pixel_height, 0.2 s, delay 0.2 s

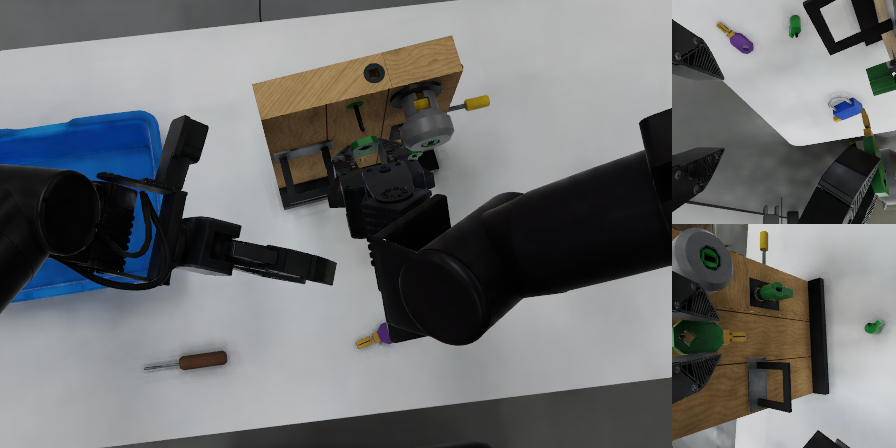R 34 899 278, -10 81 58, -98 2 -20, 30. L -24 945 153, 85 52 -12, 50 -85 -16, 61. Camera 1178, 0 98 22, 100 0 0

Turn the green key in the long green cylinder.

R382178279514472493470 L329271194529506515501
